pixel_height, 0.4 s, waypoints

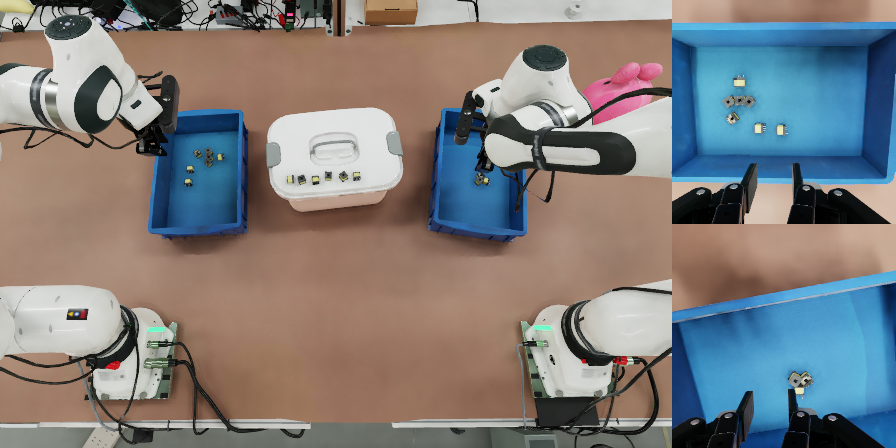R 356 884 489, 3 100 -1, 30 0 95, 33. L -419 828 503, 0 100 -1, 6 -1 -100, 34. Camera 1040, -1 94 35, 100 1 0

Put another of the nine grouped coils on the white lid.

R502167105501511504499 L162146212500500500499
